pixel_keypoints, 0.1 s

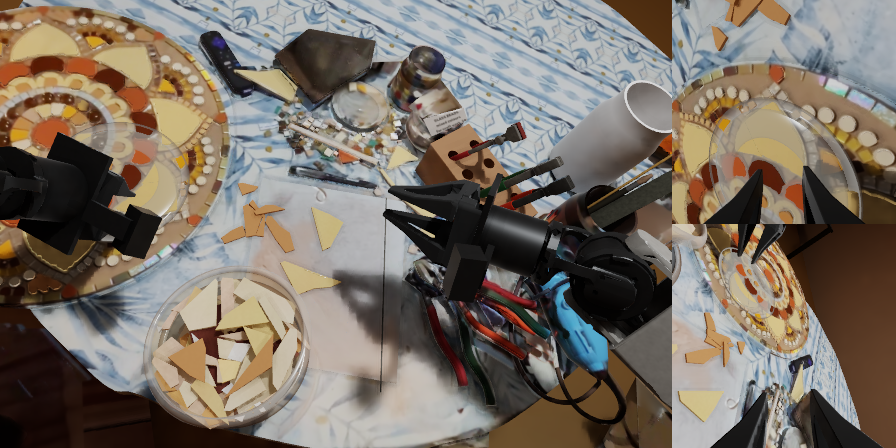R 64 -21 534, -91 -31 28, 16 -87 -47, 26. L -243 -23 583, 23 7 97, -41 91 3, 24. Camera 629, 20 -41 -89

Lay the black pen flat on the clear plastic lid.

R677526500556502502566437498 L249422525312487517328428523
